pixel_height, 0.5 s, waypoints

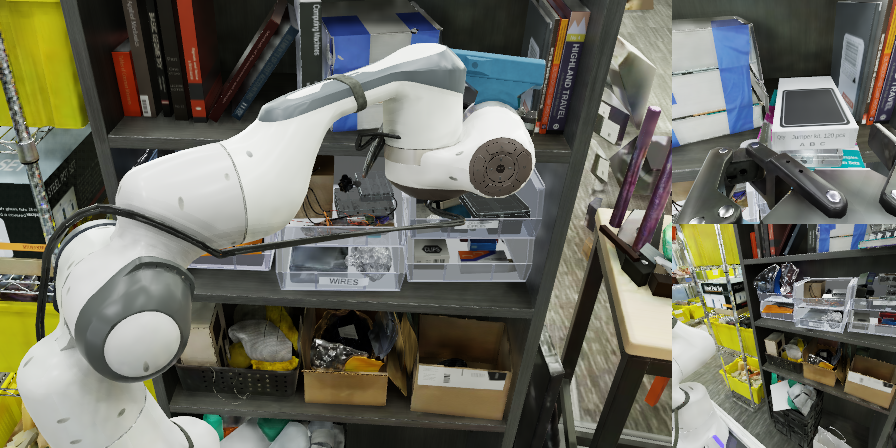R 237 404 931, 16 22 96, 98 5 -17, 87. Camera 1285, 0 56 83, 100 0 0

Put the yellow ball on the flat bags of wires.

R454136857499497499501
